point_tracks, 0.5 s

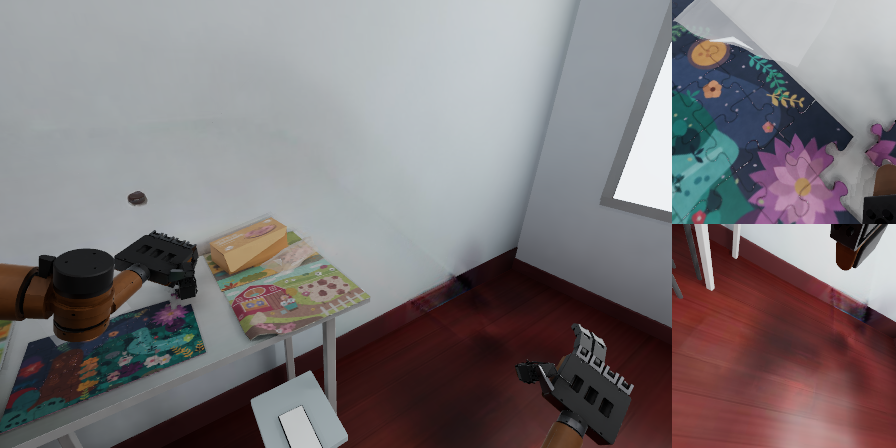R 525 366 807, -13 36 92, -99 5 -16, 150, tips -94 -46 167, -184 -206 115, -161 -231 111, -37 -90 42, -19 -109 34. L -417 173 867, -9 86 51, -51 -48 71, 30, tips -97 80 143, -93 108 141, -66 124 145, -37 91 42, -18 109 35. Base. Camera 530, -1 -91 -42
0: (584.4, 372.2, 0.696)
1: (573.6, 365.0, 0.820)
2: (513.9, 373.2, 0.793)
3: (-0.094, -0.046, 0.167)
4: (-0.184, -0.206, 0.115)
5: (-0.161, -0.231, 0.111)
6: (-0.037, -0.090, 0.042)
7: (-0.019, -0.109, 0.034)
10: (175.0, 251.9, 0.807)
11: (180.6, 282.2, 0.885)
12: (183.7, 293.7, 0.850)
13: (-0.097, 0.080, 0.143)
14: (-0.093, 0.108, 0.141)
15: (-0.066, 0.124, 0.145)
16: (-0.037, 0.091, 0.042)
17: (-0.018, 0.109, 0.035)
base: (0.000, 0.000, 0.000)

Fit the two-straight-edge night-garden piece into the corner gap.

0: (584.5, 372.2, 0.696)
1: (573.7, 365.0, 0.820)
2: (514.0, 373.2, 0.793)
4: (-0.184, -0.206, 0.116)
5: (-0.160, -0.231, 0.112)
6: (-0.038, -0.091, 0.042)
10: (179.1, 248.1, 0.814)
11: (182.0, 275.8, 0.898)
12: (185.0, 290.3, 0.856)
13: (-0.097, 0.078, 0.146)
14: (-0.098, 0.118, 0.148)
15: (-0.074, 0.135, 0.148)
16: (-0.038, 0.091, 0.042)
17: (-0.019, 0.109, 0.034)
